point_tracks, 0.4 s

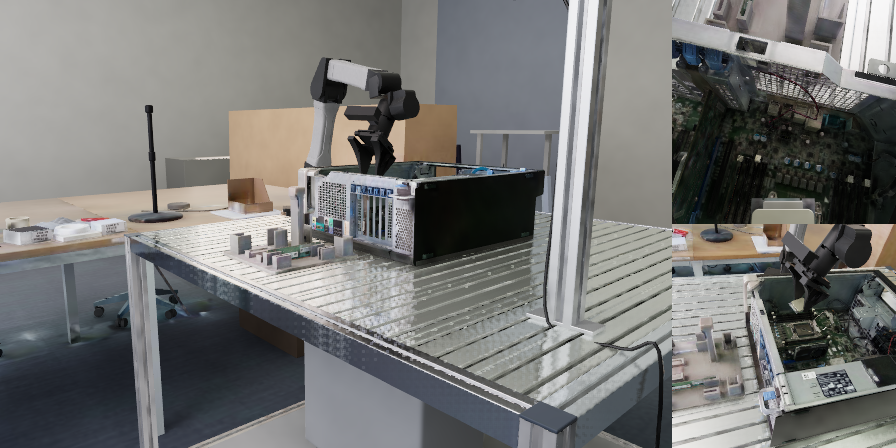R 91 -119 1363, -37 90 -24, -78 -15 61, 42. Camera 283, 0 -98 -18
0: (387.5, 137.8, 1.393)
1: (381.4, 179.0, 1.344)
2: (361.7, 176.7, 1.382)

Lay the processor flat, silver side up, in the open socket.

0: (396.8, 159.0, 1.426)
1: (383.2, 196.4, 1.373)
2: (368.1, 194.1, 1.415)
